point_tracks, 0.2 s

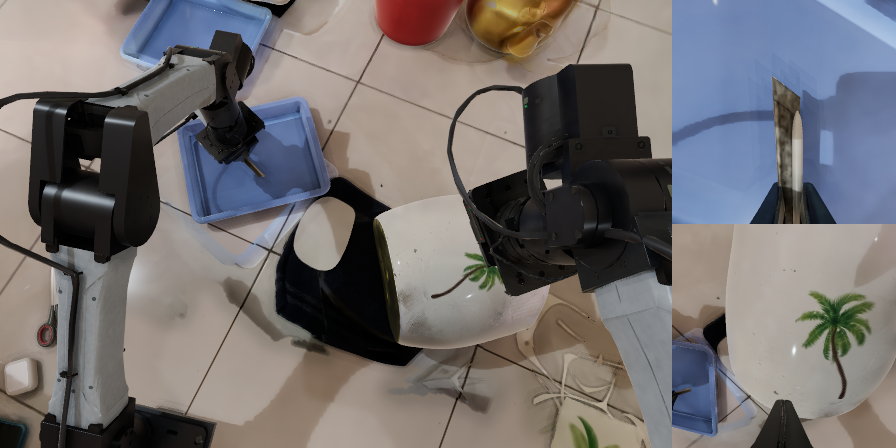R 167 13 465, 1 7 100, 34 94 -7, 0. L -177 -131 802, 1 30 95, 72 -66 21, 11. Camera 773, 0 -30 -95
0: (541.9, 228.5, 0.345)
1: (486.3, 227.0, 0.466)
2: (493.0, 244.3, 0.464)
10: (225.2, 119.9, 0.688)
11: (247.5, 148.9, 0.805)
12: (235.0, 159.2, 0.799)

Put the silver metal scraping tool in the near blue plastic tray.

0: (542.3, 228.5, 0.345)
1: (486.4, 227.1, 0.466)
2: (493.1, 244.4, 0.464)
10: (233.5, 127.8, 0.710)
11: (251.7, 156.6, 0.827)
12: (243.8, 163.2, 0.823)
